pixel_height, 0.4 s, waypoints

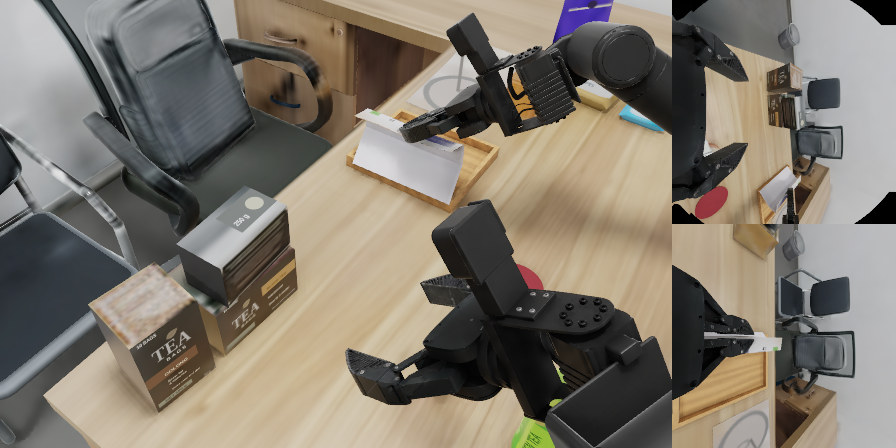R 125 567 783, -62 64 46, 60 0 80, 9. L 45 487 342, -56 59 58, 71 -3 71, 108. Camera 685, 0 71 70, 100 0 0

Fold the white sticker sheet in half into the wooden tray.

R429122099500501499491
